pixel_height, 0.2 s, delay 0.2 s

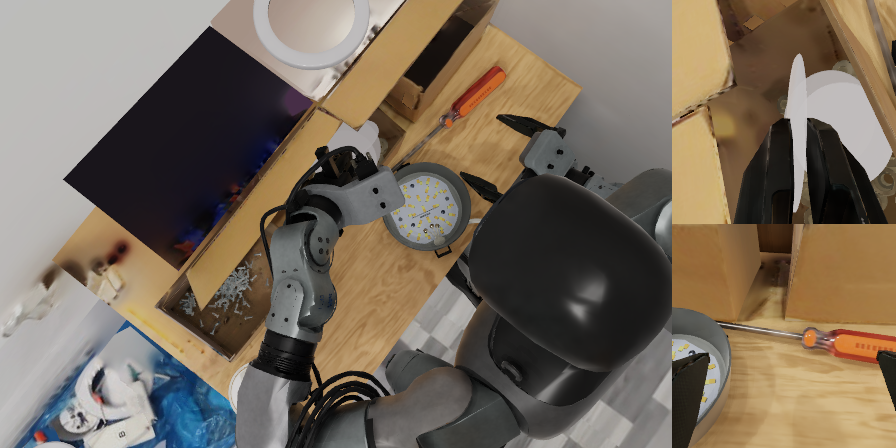R 189 945 242, -78 34 52, 56 2 83, 82. L 15 907 220, 31 62 72, 40 60 -69, 7. Camera 1010, 0 99 15, 100 0 0

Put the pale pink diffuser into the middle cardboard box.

R487149064 L345155108502500504513
